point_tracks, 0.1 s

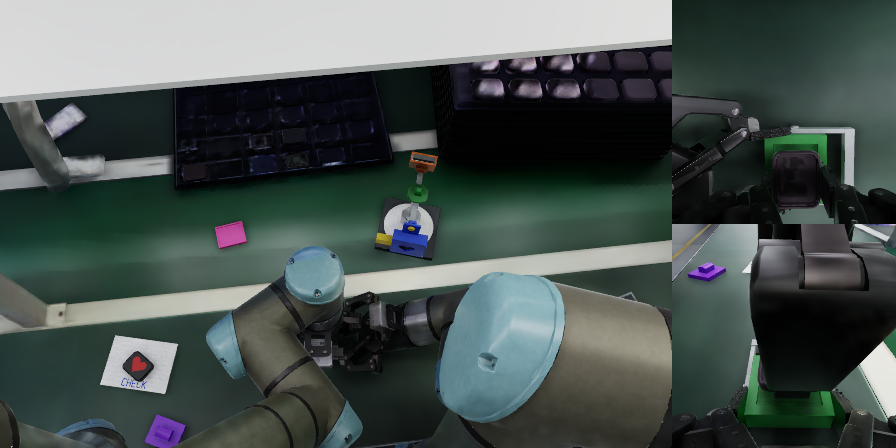R -7 212 1016, -81 26 53, -2 -90 43, 67. L -25 197 985, 1 43 90, -100 2 0, 39. Camera 1024, 0 -43 -90
0: (388.4, 329.0, 0.952)
1: (332.6, 363.7, 0.997)
2: (331.9, 316.5, 1.034)
10: (319.7, 315.8, 0.877)
11: (305.2, 335.2, 0.985)
12: (338.5, 334.5, 0.986)

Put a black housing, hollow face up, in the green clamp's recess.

0: (388.5, 329.1, 0.952)
1: (332.5, 361.2, 0.999)
2: (332.0, 318.9, 1.032)
10: (319.3, 317.2, 0.881)
11: (307.7, 336.4, 0.989)
12: (335.1, 335.9, 0.989)
